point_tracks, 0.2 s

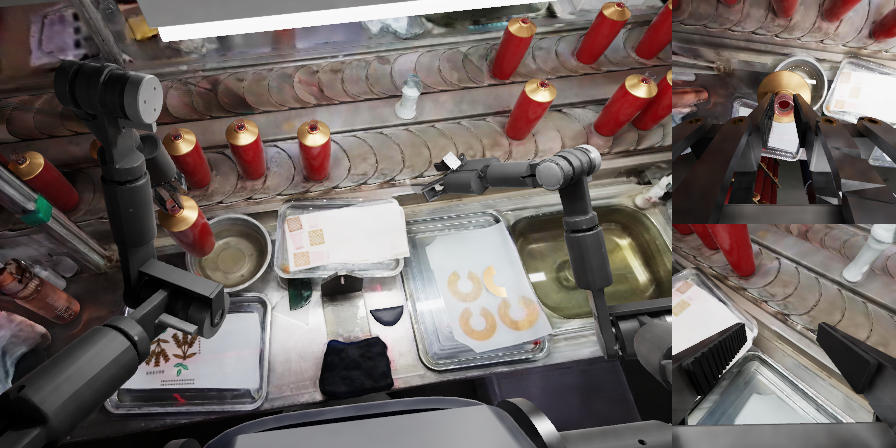R 209 -109 1025, -46 -7 88, 71 -62 32, 75. L -310 -40 821, -2 37 93, 97 -23 12, 21. Camera 1171, 0 -44 -90
0: (461.1, 176.6, 0.919)
1: (411.4, 189.8, 1.009)
2: (437.4, 166.1, 1.040)
10: (147.2, 172.7, 0.709)
11: (182.4, 200.5, 0.823)
12: (160.4, 205.5, 0.819)

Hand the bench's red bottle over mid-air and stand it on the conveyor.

0: (440.7, 192.3, 0.935)
1: (389.0, 203.0, 1.012)
2: (411.2, 175.8, 1.047)
10: (184.3, 169.4, 0.708)
11: (209.1, 198.6, 0.821)
12: (198.4, 199.8, 0.820)
